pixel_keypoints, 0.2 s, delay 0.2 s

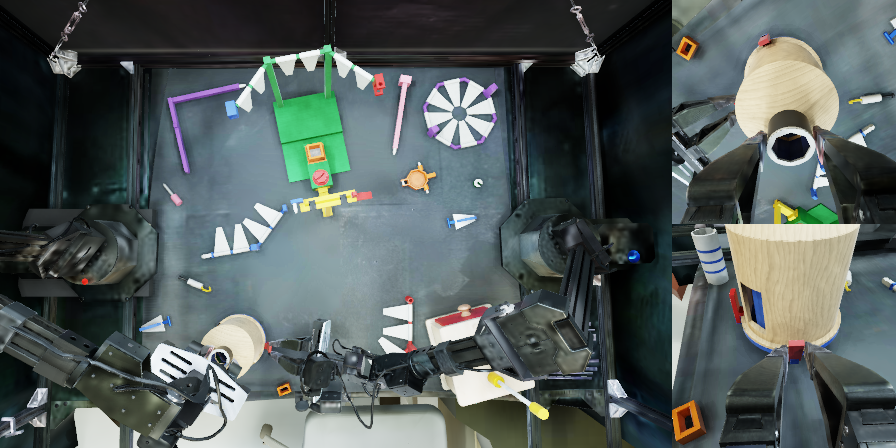R -125 253 783, -96 -12 24, 14 -99 8, 12. L -199 231 668, -3 9 100, -87 -49 2, 36. Camera 857, 2 -9 -100

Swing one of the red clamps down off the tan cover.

R500702506442695508445675508 L363731500381695499391703500
